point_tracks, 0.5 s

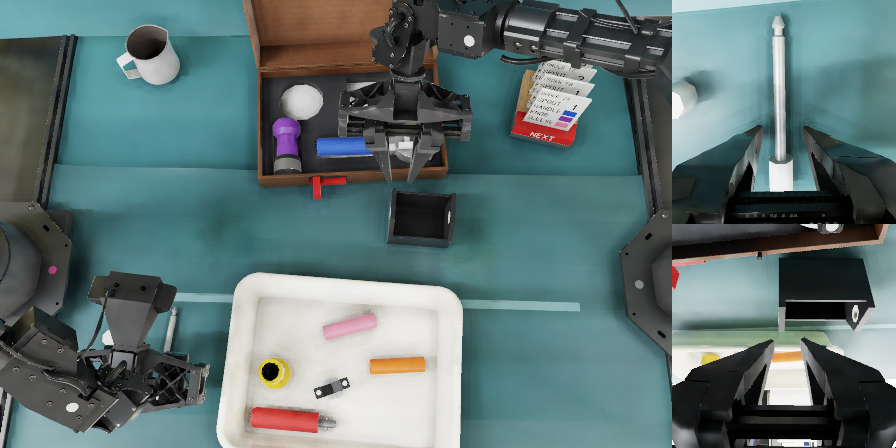R 81 -67 737, 0 73 68, 100 5 -5, 20. L -224 184 760, 5 9 99, 99 11 -6, 30. Camera 792, -2 -30 -95
0: (408.7, 84.2, 0.655)
1: (384.4, 169.4, 0.738)
2: (416.6, 170.8, 0.736)
10: (124.2, 384.0, 0.641)
11: (181.2, 369.3, 0.758)
12: (143.8, 364.6, 0.762)

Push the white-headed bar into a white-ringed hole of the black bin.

0: (408.8, 84.2, 0.655)
1: (384.5, 169.4, 0.738)
2: (416.6, 170.9, 0.736)
10: (123.4, 382.2, 0.643)
11: (168.6, 366.4, 0.762)
12: (153.5, 364.5, 0.763)
